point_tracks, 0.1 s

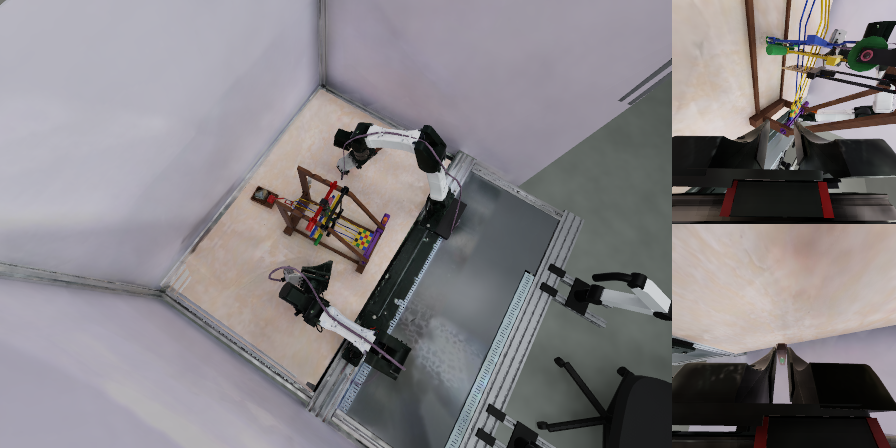R 144 -294 1343, 17 6 98, -61 -78 15, 15. L -32 154 1154, 13 -67 73, 18 -71 -68, 36. Camera 1298, 1 -28 -96
0: (368.5, 145.2, 1.224)
1: (373.0, 157.0, 1.340)
2: (367.7, 150.7, 1.345)
10: (321.9, 294.5, 1.066)
11: (328.5, 261.9, 1.135)
12: (326.0, 271.6, 1.173)

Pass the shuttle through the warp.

0: (371.9, 140.9, 1.204)
1: (375.0, 155.7, 1.318)
2: (373.0, 151.6, 1.323)
10: (320.5, 293.1, 1.067)
11: (326.4, 261.5, 1.142)
12: (328.0, 272.3, 1.176)
